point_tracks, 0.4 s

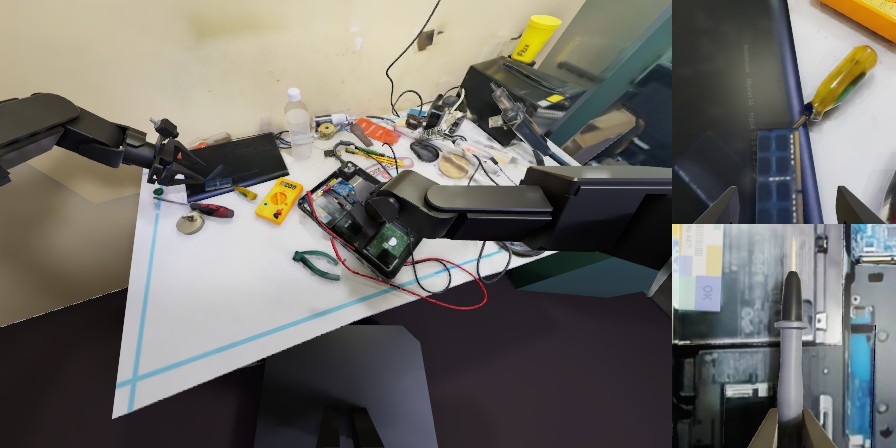R 54 -15 503, -30 19 93, 70 -62 35, 10. L -342 -129 533, 65 19 74, 25 86 -44, 45. Base. Camera 470, -1 -50 -86
0: (385.4, 203.2, 0.390)
1: (354.7, 221.5, 0.497)
2: (363.3, 213.7, 0.508)
10: (134.8, 151.3, 0.445)
11: (198.9, 182.4, 0.519)
12: (199.8, 162.6, 0.548)
base: (0.000, 0.000, 0.000)

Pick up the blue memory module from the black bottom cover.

0: (383.7, 204.4, 0.391)
1: (354.8, 221.3, 0.500)
2: (360.4, 216.1, 0.507)
10: (128.3, 152.7, 0.448)
11: (193.2, 183.1, 0.523)
12: (194.0, 163.3, 0.551)
